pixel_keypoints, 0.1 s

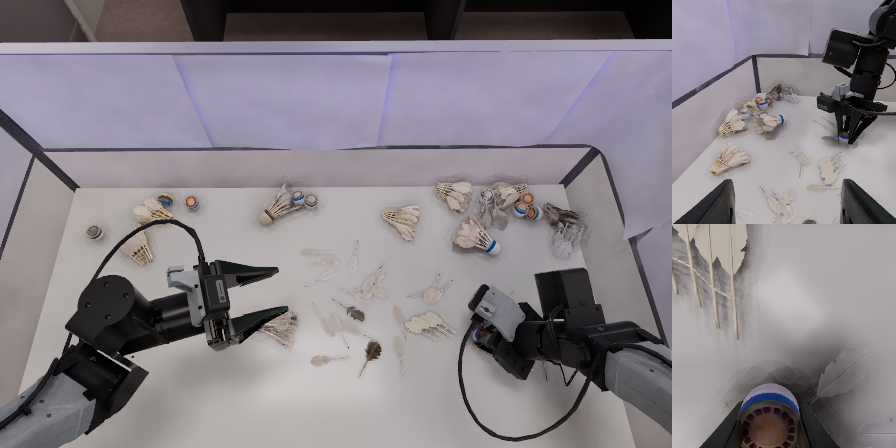R 255 196 737, -39 21 90, 59 -69 42, 24. L -83 88 564, 95 -24 19, 29 88 -36, 51. Camera 763, 0 -43 -90

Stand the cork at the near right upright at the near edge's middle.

R706676498643687499654660496 L344637500443635502431564499
